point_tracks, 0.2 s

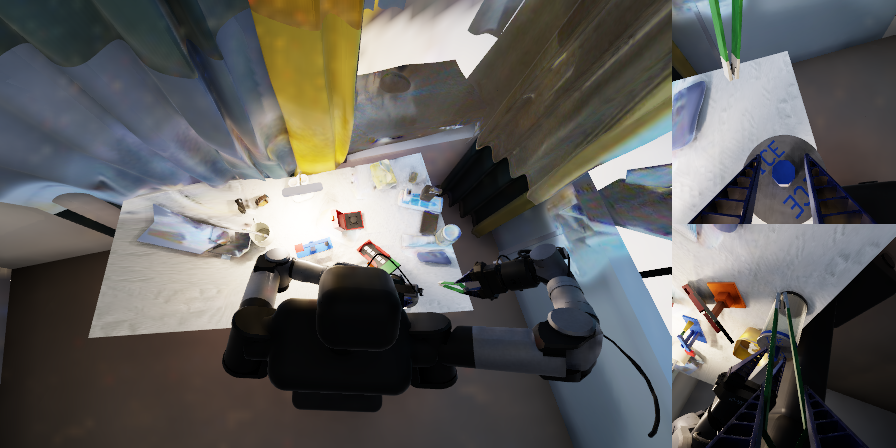R 417 213 1046, -59 29 75, 46 89 2, 32. L 275 264 1128, 78 27 56, -12 95 -30, 39. Camera 1297, 1 -30 -95
0: (493.9, 281.6, 0.955)
1: (455.8, 280.1, 1.045)
2: (462.8, 293.7, 1.046)
10: (388.9, 291.4, 1.061)
11: (411.0, 304.7, 1.120)
12: (411.7, 288.1, 1.137)

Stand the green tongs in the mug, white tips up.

0: (493.9, 281.5, 0.955)
1: (458.0, 284.3, 1.046)
2: (460.6, 289.5, 1.046)
10: (385.3, 290.7, 1.047)
11: (407.8, 304.3, 1.106)
12: (408.5, 287.3, 1.124)
